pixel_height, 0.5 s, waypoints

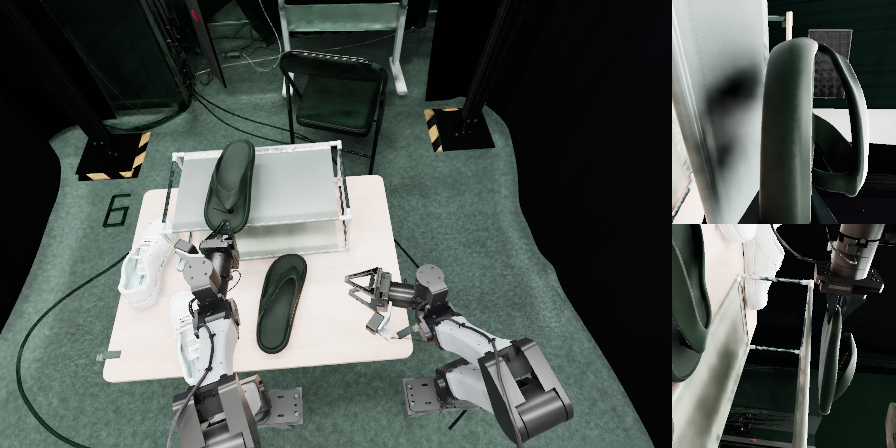R 32 828 321, -97 11 22, -12 -99 -5, 97. L -271 761 448, -2 7 100, -2 -100 7, 15. Camera 995, -1 86 51, 100 1 0

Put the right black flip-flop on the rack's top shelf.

R352286170502500500501 L224234204492494500485
